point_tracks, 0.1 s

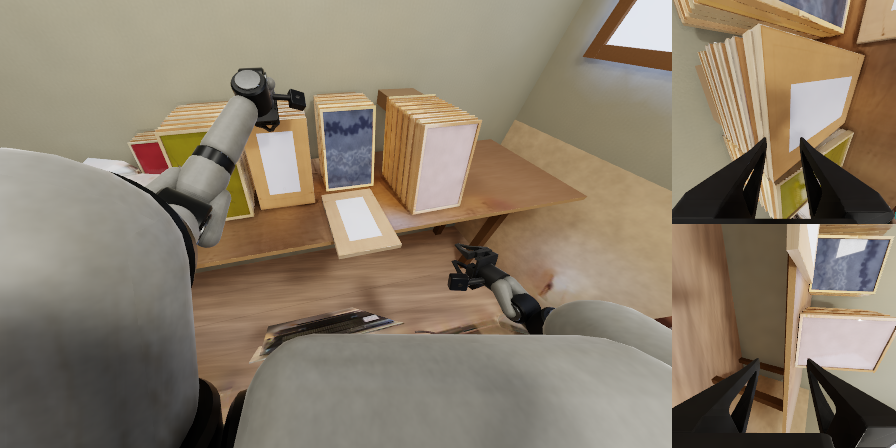R 366 92 645, -31 -41 86, -10 -89 -46, 58. L -199 -304 643, -11 11 99, 15 98 -9, 40. Base. Camera 553, 0 -70 -71
0: (495.6, 279.8, 0.542)
1: (455.7, 265.0, 0.663)
2: (459.9, 243.7, 0.627)
10: (260.1, 94.2, 0.524)
11: (270.9, 132.0, 0.640)
12: (268.3, 113.1, 0.646)
base: (0.000, 0.000, 0.000)

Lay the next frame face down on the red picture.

0: (495.6, 279.8, 0.542)
1: (455.6, 265.1, 0.663)
2: (460.0, 243.4, 0.627)
10: (262.3, 99.1, 0.539)
11: (272.2, 134.8, 0.655)
12: (269.5, 116.5, 0.660)
